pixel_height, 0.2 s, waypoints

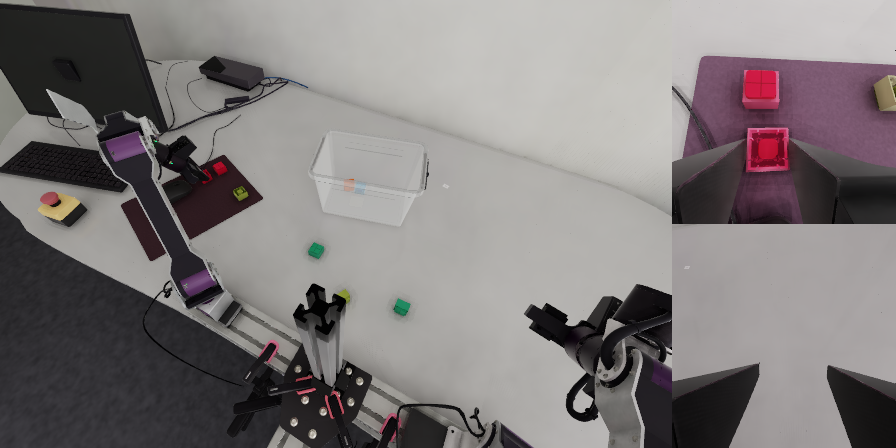R 389 527 143, 37 82 43, 77 -1 -64, 59. L -423 692 679, 40 86 32, 63 -1 -77, 32. Camera 716, 0 82 58, 100 0 0

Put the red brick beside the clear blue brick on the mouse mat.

R568334190500500500501 L203175022500500502512
